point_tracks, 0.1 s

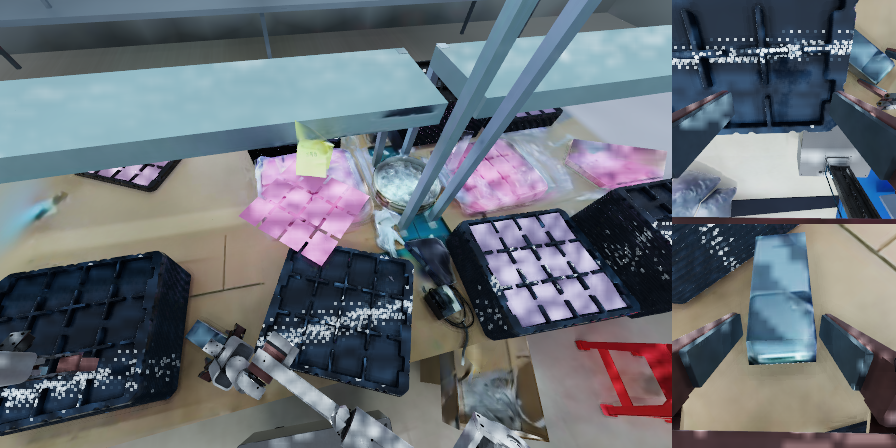R -314 329 641, -56 21 80, 47 -72 51, 68. L -501 273 450, -3 49 87, 99 -12 11, 78. Base. Camera 772, 3 -52 -85
0: (228.0, 357.0, 0.544)
1: (207.2, 362.8, 0.618)
2: (230.6, 330.7, 0.663)
10: (-6.6, 371.9, 0.346)
11: (99.2, 363.9, 0.455)
12: (41.8, 373.5, 0.445)
base: (0.000, 0.000, 0.000)

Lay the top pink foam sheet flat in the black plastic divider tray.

0: (228.1, 356.9, 0.544)
1: (207.0, 363.0, 0.618)
2: (230.6, 330.6, 0.663)
10: (-6.4, 371.9, 0.346)
11: (98.7, 364.0, 0.455)
12: (42.6, 373.3, 0.445)
